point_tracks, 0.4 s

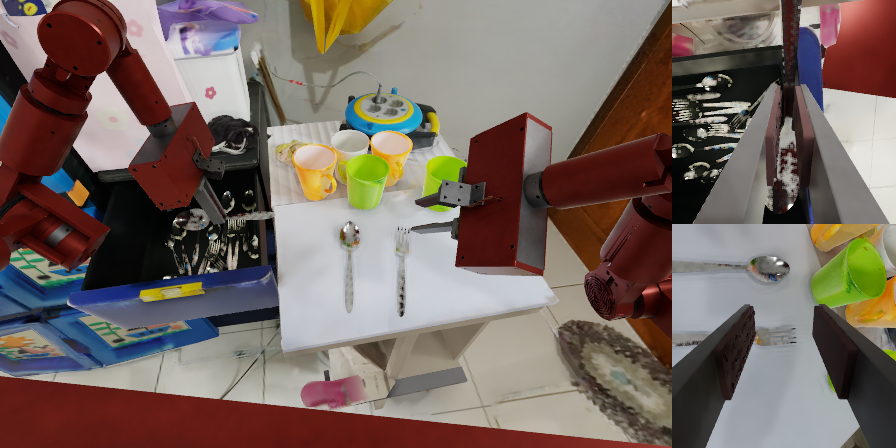R 129 -12 471, -42 12 90, 20 -95 22, 35. L -210 -16 567, 17 67 72, 3 72 -69, 7. Base. Head 6 49. Camera 493, 0 -66 -75
0: (493.7, 200.5, 0.363)
1: (420.9, 233.7, 0.465)
2: (426.1, 198.5, 0.477)
10: (182.6, 159.1, 0.480)
11: (215.4, 220.2, 0.557)
12: (218.8, 209.4, 0.576)
base: (0.000, 0.000, 0.000)
head: (0.099, 0.848)

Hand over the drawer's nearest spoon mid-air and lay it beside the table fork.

0: (453.6, 198.0, 0.368)
1: (391.6, 234.9, 0.469)
2: (391.3, 198.7, 0.479)
10: (252.2, 165.4, 0.472)
11: (276.2, 224.7, 0.552)
12: (278.2, 215.7, 0.566)
